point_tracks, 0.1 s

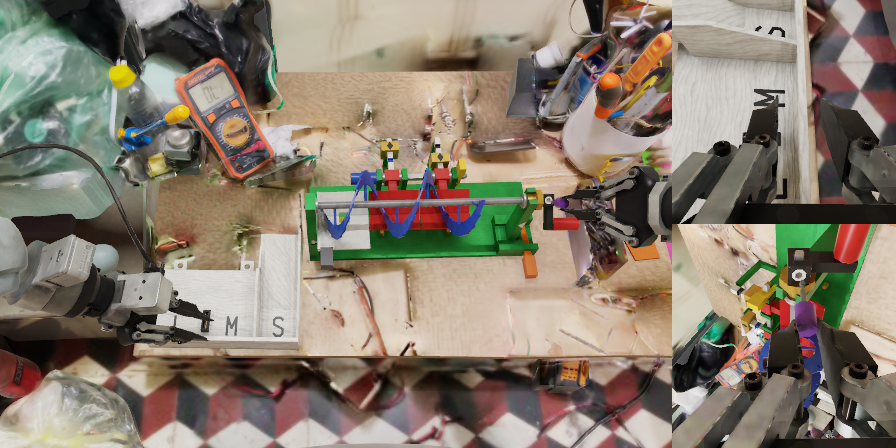R 295 -26 751, -51 -6 86, 3 100 9, 12. L -181 142 797, 65 37 66, -4 89 -46, 26. Camera 844, -1 -44 -90
0: (657.3, 207.1, 0.647)
1: (565.9, 191.0, 0.749)
2: (565.8, 216.0, 0.752)
10: (125.4, 303.5, 0.718)
11: (201.3, 344.7, 0.787)
12: (206.2, 312.3, 0.808)

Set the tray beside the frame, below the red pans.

0: (657.5, 206.1, 0.647)
1: (565.8, 194.6, 0.749)
2: (565.7, 210.1, 0.751)
10: (123.3, 306.9, 0.722)
11: (198.9, 348.0, 0.790)
12: (203.1, 316.6, 0.812)
